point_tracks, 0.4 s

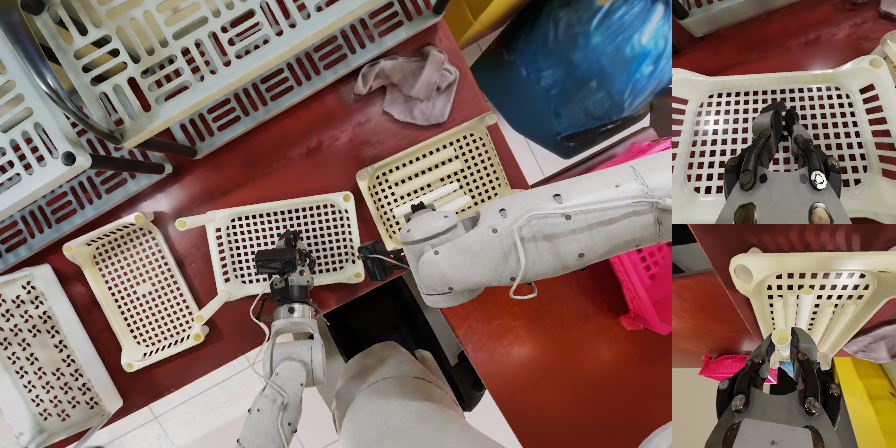R 167 -2 653, 15 -17 97, -41 -91 -9, 20. L -89 25 701, -8 -89 45, 100 -9 0, 0. Camera 733, 0 10 -100
0: (430.6, 235.3, 0.536)
1: (427.1, 232.4, 0.655)
2: (418.9, 213.2, 0.651)
10: (294.1, 293.3, 0.647)
11: (297.4, 235.7, 0.701)
12: (287.7, 236.6, 0.701)

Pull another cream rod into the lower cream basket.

0: (429.4, 234.4, 0.543)
1: (428.2, 236.6, 0.663)
2: (416.2, 208.2, 0.657)
10: (293.9, 294.0, 0.653)
11: (297.4, 237.6, 0.711)
12: (287.8, 238.5, 0.711)
